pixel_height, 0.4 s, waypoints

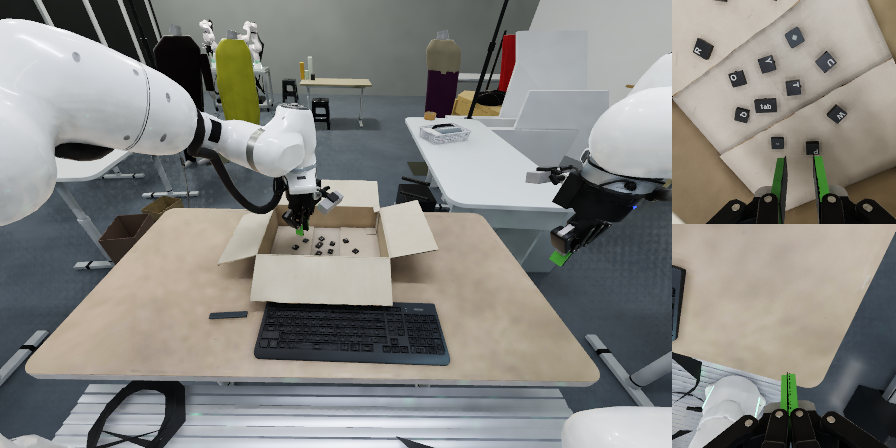R 452 361 366, 0 100 0, 94 0 34, 0. L -94 484 604, 0 100 0, -50 0 -87, 25. Camera 574, 1 61 79, 100 -2 0

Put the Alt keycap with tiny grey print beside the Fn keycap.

R559258214500500500501 L305235038500504500499
